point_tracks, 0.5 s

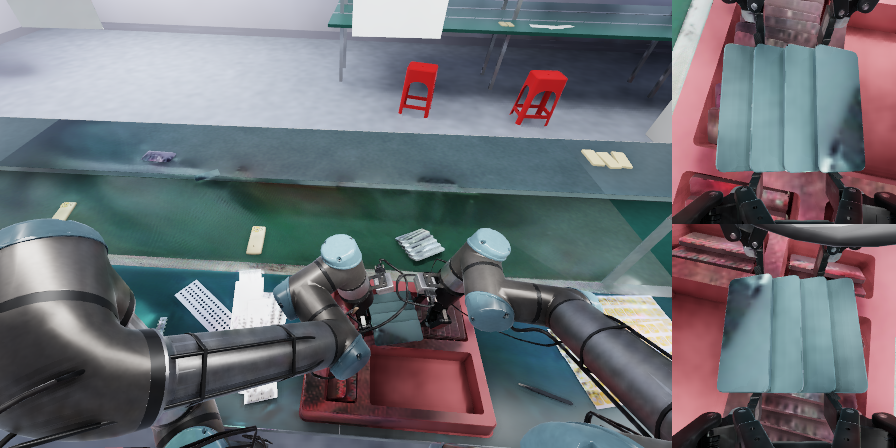R 227 239 860, -26 64 72, -11 -76 64, 61. L 81 257 854, 24 67 71, 10 71 -70, 62. Camera 895, 1 -70 -71
0: (443.2, 290.8, 0.774)
1: (424.9, 327.4, 0.834)
2: (416.6, 299.1, 0.886)
10: (358.0, 297.5, 0.770)
11: (369.2, 334.7, 0.826)
12: (364.0, 306.6, 0.883)

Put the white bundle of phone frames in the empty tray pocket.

0: (474.8, 355.0, 0.682)
1: (448.6, 388.4, 0.746)
2: (443.5, 352.9, 0.798)
10: (378.7, 345.1, 0.700)
11: (387.0, 384.4, 0.753)
12: (385.8, 350.3, 0.810)
